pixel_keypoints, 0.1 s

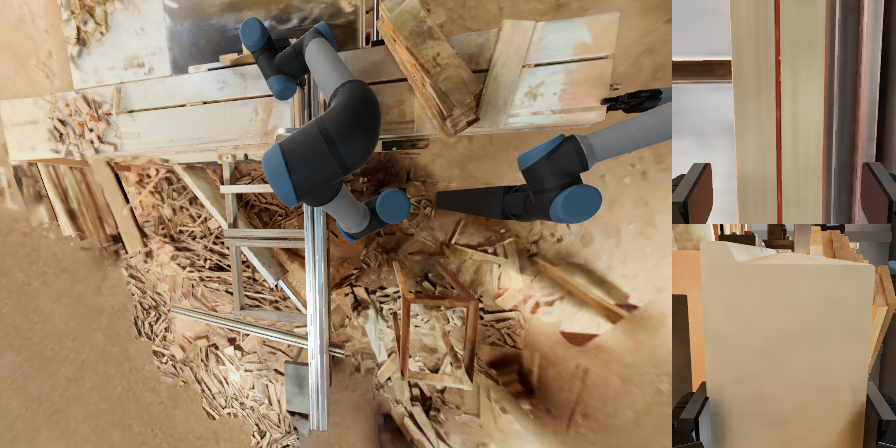R 977 -445 769, -98 0 19, -19 13 -97, 57. L -172 -549 835, 18 -13 98, 98 2 -18, 64. Camera 955, -18 13 -97

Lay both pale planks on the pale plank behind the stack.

R798318500753327475764320526 L445275510468299508449303509
